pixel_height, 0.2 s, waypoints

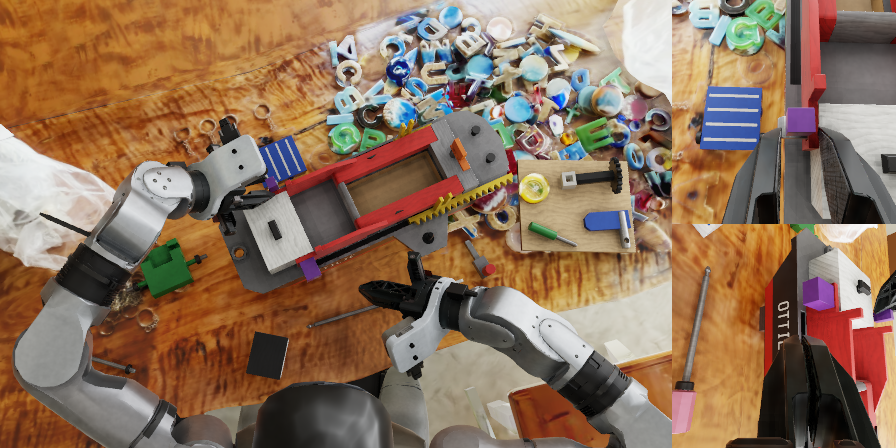R 39 733 85, -83 51 24, -27 -74 62, 0. L -89 732 219, 62 74 26, 41 -3 -91, 18. Camera 846, 0 97 23, 100 0 0

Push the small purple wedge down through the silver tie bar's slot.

R376296120497499504500 L263184126503500498501
